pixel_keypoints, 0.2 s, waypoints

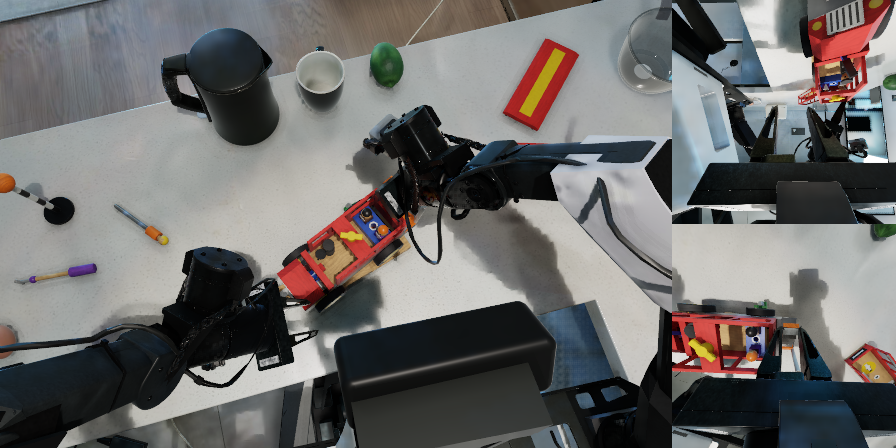R 93 -62 716, -26 -8 96, 77 -62 16, 19. L -39 130 621, 66 3 75, -24 -94 25, 35. Camera 816, 0 -27 -96

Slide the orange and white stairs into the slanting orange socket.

R598451509557453509566442505 L401659500467609501477672499
